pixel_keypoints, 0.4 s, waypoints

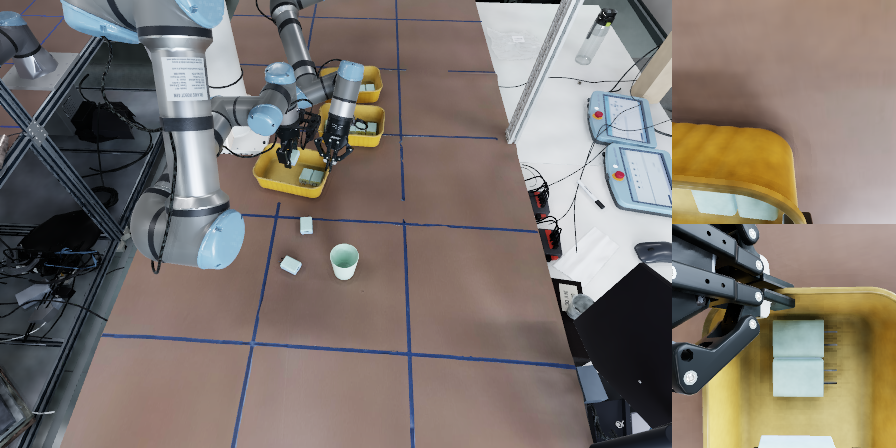R -142 -209 1281, 1 57 82, -27 79 -55, 62. L -23 -183 1302, -23 90 38, 96 27 -7, 8. Camera 1017, -1 -57 -82

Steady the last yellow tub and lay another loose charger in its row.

R453374523460404517453425526 L501362500496417500490415500
